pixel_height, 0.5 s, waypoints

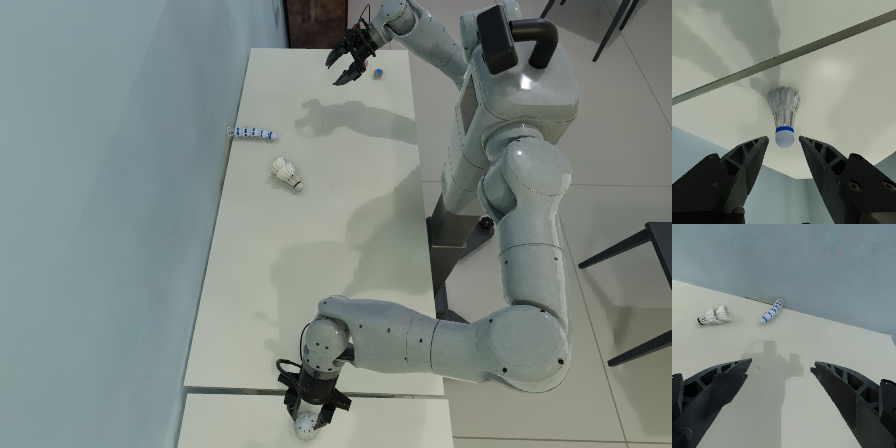R -8 850 1028, -77 59 -26, -33 -2 94, 79. L -63 908 49, -22 80 -56, 93 0 -37, 39. Camera 982, 0 87 50, 100 0 0

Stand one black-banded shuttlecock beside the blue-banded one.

L306417098500500500501
